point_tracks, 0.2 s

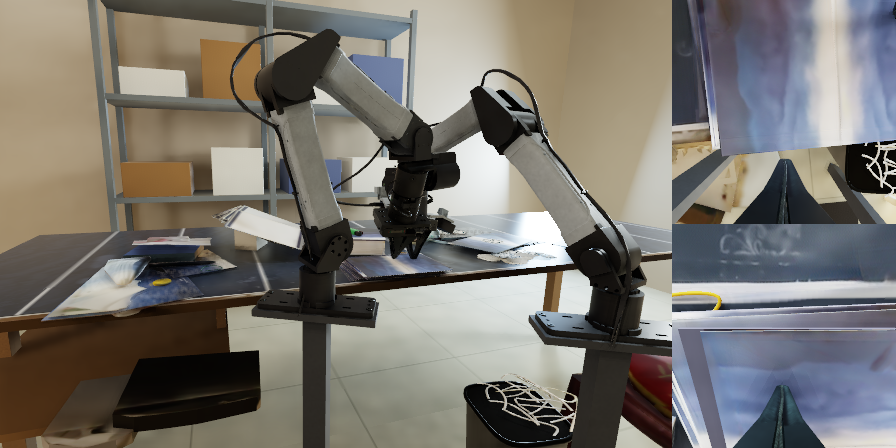R 194 73 934, 0 99 14, 31 14 -94, 0. L 122 58 791, -10 84 53, 97 -3 23, 0. Camera 275, 1 -98 -19
0: (415.5, 205.1, 0.916)
1: (411.9, 252.4, 0.943)
2: (416.0, 254.1, 0.924)
10: (405.1, 201.8, 0.728)
11: (398.4, 251.4, 0.793)
12: (389.5, 251.9, 0.789)

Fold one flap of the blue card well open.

0: (416.9, 215.8, 0.916)
1: (416.1, 263.9, 0.933)
2: (420.3, 265.2, 0.914)
10: (409.6, 207.7, 0.732)
11: (409.0, 260.1, 0.786)
12: (400.4, 261.6, 0.781)
